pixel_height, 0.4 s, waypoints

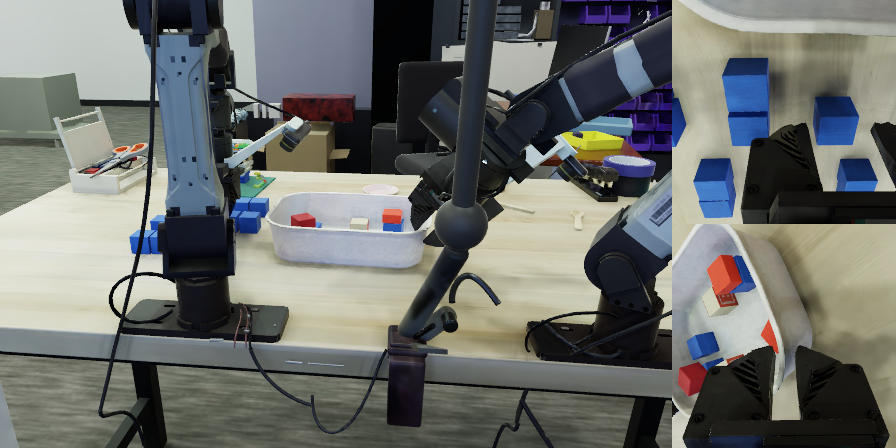R 132 291 731, -25 72 65, 61 64 -47, 17. L -195 314 814, -1 100 -1, -11 -1 -99, 53. Camera 349, 0 36 93, 100 0 0

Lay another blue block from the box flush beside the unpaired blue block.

R424233058500500500499 L224194089506495500501
